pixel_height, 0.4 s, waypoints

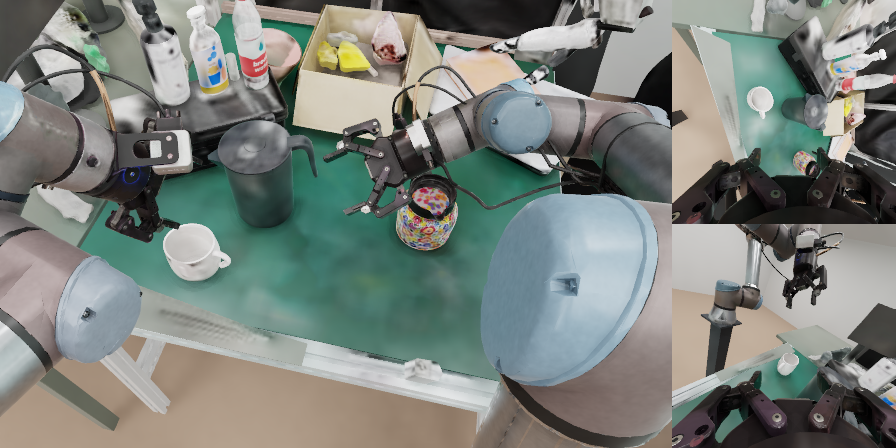R 5 619 513, -89 41 -18, -36 -41 84, 87. L -201 540 435, 34 84 42, 34 -52 78, 87. Camera 858, 1 82 58, 100 -1 0

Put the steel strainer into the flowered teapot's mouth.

R343189228507496495501 L186192318500500500501
